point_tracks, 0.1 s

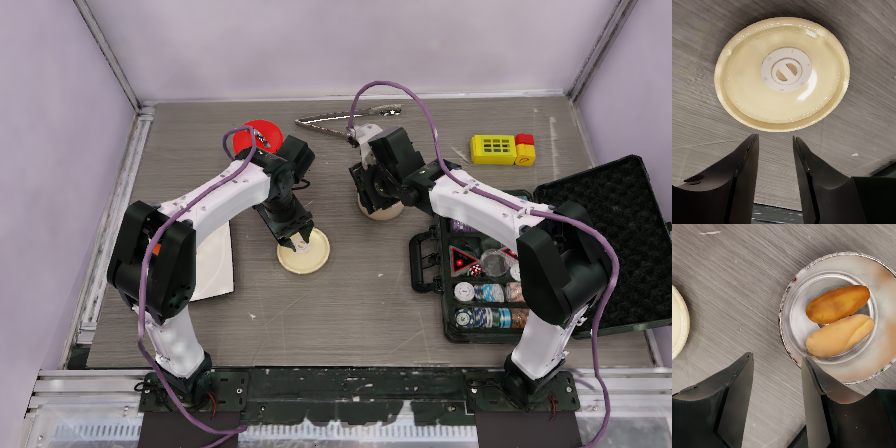R 73 -60 992, -37 -11 92, 82 -50 27, 35. L -82 32 984, 4 37 93, 83 -53 18, 24. Camera 943, -3 -50 -86
0: (399.7, 198.6, 0.881)
1: (360.7, 201.4, 0.984)
2: (381.9, 188.6, 0.999)
10: (289.0, 217.1, 0.873)
11: (305.5, 233.8, 0.988)
12: (287.4, 245.3, 0.980)

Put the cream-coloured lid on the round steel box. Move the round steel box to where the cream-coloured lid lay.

0: (396.9, 198.0, 0.881)
1: (358.0, 200.4, 0.985)
2: (379.6, 187.4, 0.999)
10: (278.9, 222.6, 0.871)
11: (289.5, 241.8, 0.986)
12: (273.5, 255.0, 0.971)
